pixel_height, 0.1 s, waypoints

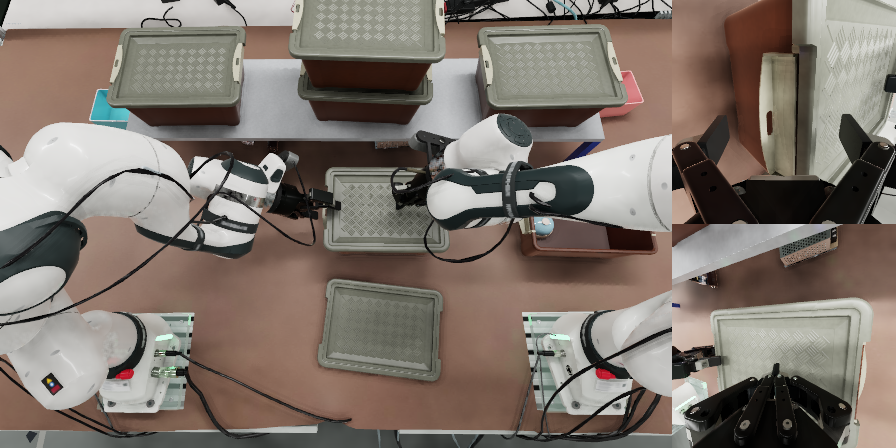R 129 889 352, -40 91 1, 91 40 -2, 0. L -41 931 351, 75 66 1, 66 -75 -2, 88. Camera 1036, -2 95 32, 100 3 0

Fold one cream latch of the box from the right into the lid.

R400204148500499500500 L341212103500499500499
